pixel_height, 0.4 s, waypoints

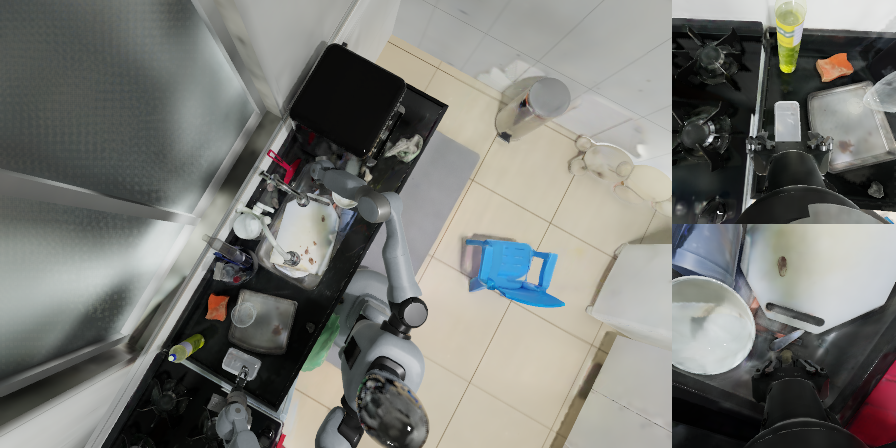R -75 1549 330, -11 99 6, -99 -10 -4, 21. L -395 1344 -521, -23 97 11, 43 0 90, 94. Camera 1572, 0 100 8, 100 0 0

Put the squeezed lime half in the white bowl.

R320182028499499500479 L239376227500500500499
